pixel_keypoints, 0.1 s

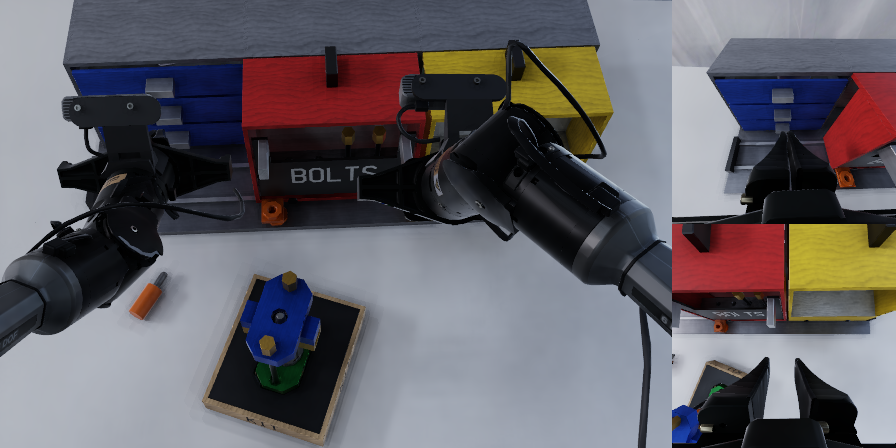R 97 -28 691, -6 6 100, 100 -1 6, 27. L -187 -88 754, -4 -51 86, 100 -4 2, 0. Camera 755, 0 -48 -88

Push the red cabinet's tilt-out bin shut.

R630433500578456500621456500 L295483484329395485309396484
